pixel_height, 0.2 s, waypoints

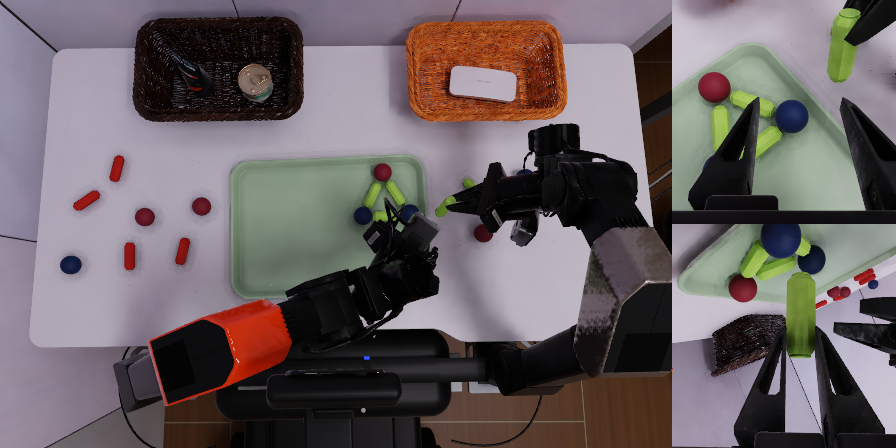R 203 755 151, -74 67 0, -36 -40 -84, 17. L 136 756 120, 45 51 73, 82 10 -57, 50. Camera 874, 0 99 15, 100 0 0

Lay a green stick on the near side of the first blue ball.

R438201109463507522483 L415221117500500500501
